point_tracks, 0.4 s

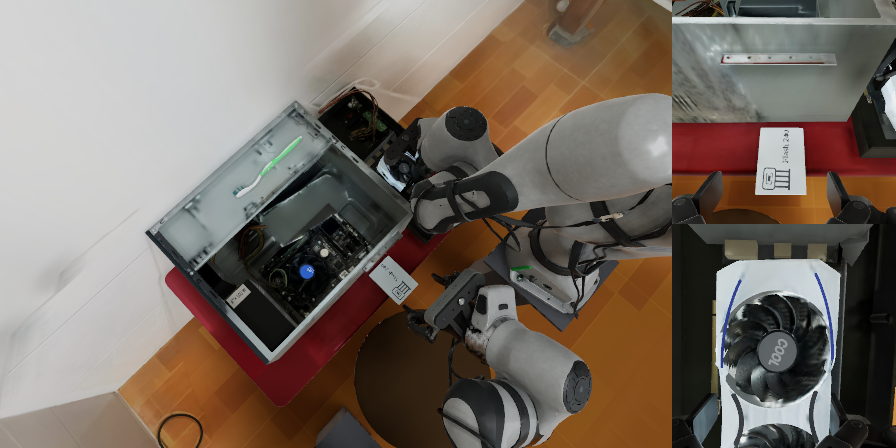R 196 -95 1030, -6 20 98, 67 -72 18, 89. L 174 142 872, -45 -24 86, 71 -68 18, 86. Camera 997, 0 -26 -97
0: (428.5, 169.6, 0.913)
1: (401.0, 201.1, 1.020)
2: (429.1, 170.1, 1.040)
10: (460.0, 317.0, 0.769)
11: (436.3, 274.2, 0.882)
12: (402.1, 310.3, 0.862)

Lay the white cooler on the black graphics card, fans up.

0: (435.4, 157.9, 0.865)
1: (406.1, 191.1, 0.974)
2: (435.7, 158.3, 0.992)
10: (460.0, 316.9, 0.769)
11: (436.2, 274.1, 0.882)
12: (402.1, 310.1, 0.862)
